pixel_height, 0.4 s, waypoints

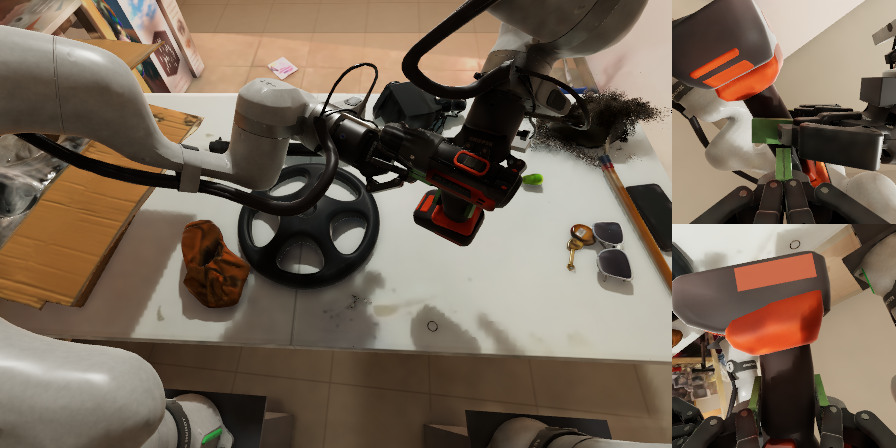R 167 448 277, -38 62 -69, 75 -24 -62, 47. L 125 428 314, 80 -3 -59, 46 -60 65, 0. Camera 699, -4 88 48, 100 4 0

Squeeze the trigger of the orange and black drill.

R453205250500500500460 L433182270500500500499
